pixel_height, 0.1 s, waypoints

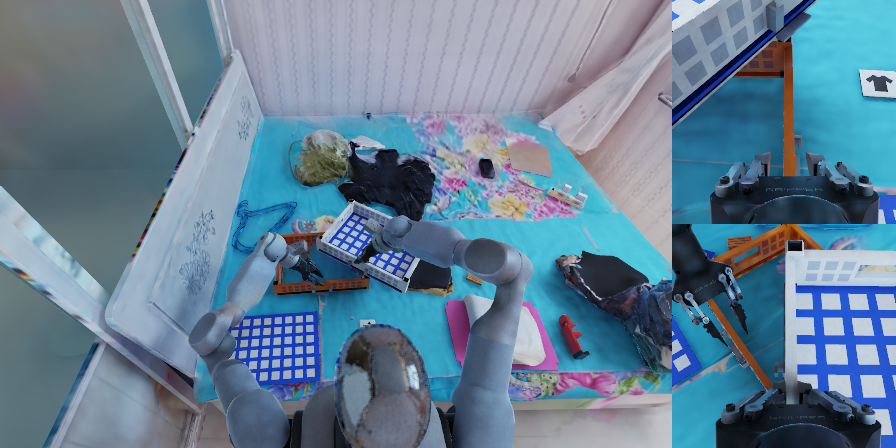R 75 1037 748, -40 88 25, 53 0 85, 12. L -63 1139 725, 56 83 5, 9 0 -100, 39. Camera 1236, 0 74 67, 100 0 0

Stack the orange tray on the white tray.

R356261198500500500488 L324283080500501500501
